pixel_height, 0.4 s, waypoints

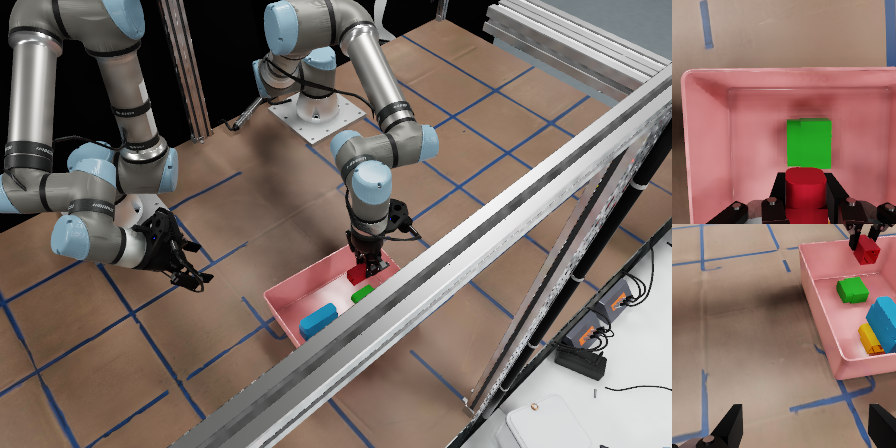R -281 977 685, 64 71 31, 44 0 -90, 88. L 84 1030 712, 1 100 1, 57 0 -82, 30. Camera 1172, 1 77 64, 100 -1 0

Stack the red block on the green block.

R206264196500500500499 L376291054500497500480
